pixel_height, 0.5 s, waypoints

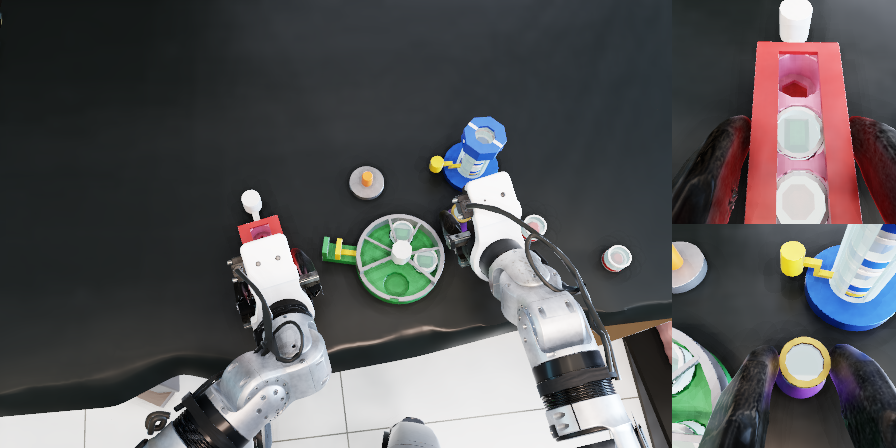R 153 697 271, -22 65 73, 96 1 28, 25. L -77 695 207, -24 63 73, 95 0 31, 49. Camera 723, 0 94 35, 100 0 0

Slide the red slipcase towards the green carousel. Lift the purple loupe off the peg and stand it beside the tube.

R465215025500502499475 L275268025499503500457
